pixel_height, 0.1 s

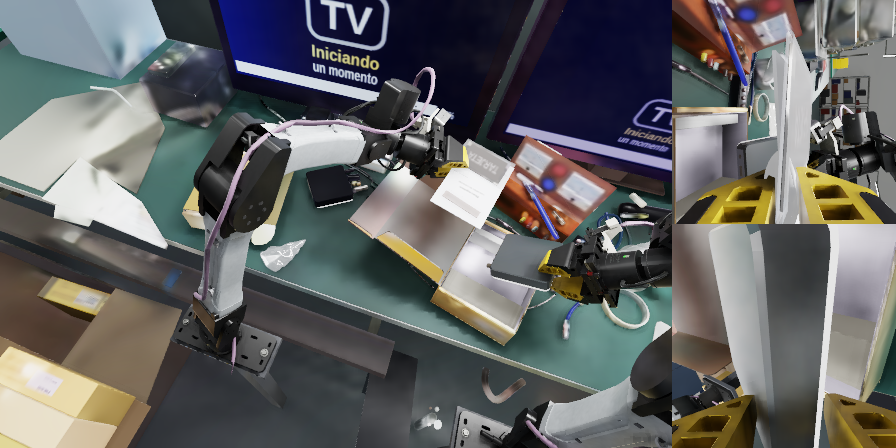R 382 594 286, -58 76 29, 60 64 -48, 34. L 242 525 489, 94 30 -15, 28 -95 -15, 8. Camera 750, 0 83 56, 100 0 0

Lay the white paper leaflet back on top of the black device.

R548267154511503503466 L462165226500500500492
